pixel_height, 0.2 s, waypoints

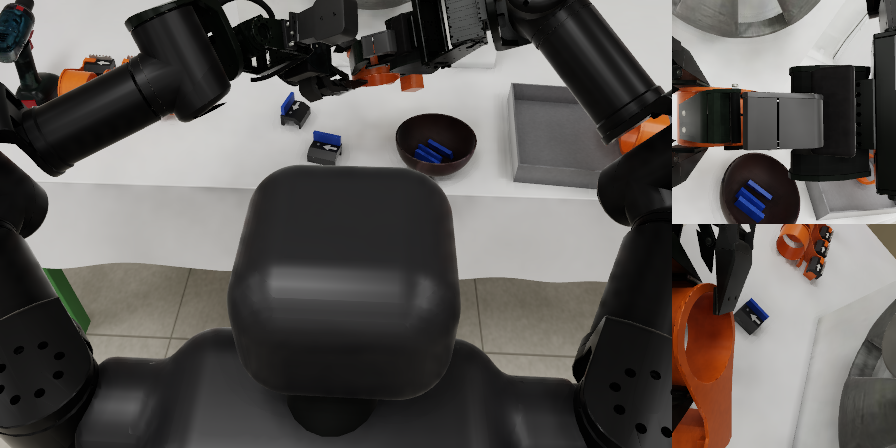R 48 525 810, -51 68 52, 85 32 42, 75. L 22 516 803, 70 48 53, 11 66 -74, 47. Camera 685, -1 74 68, 100 2 0

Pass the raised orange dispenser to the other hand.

R372068161501500501512 L356068167500500500454
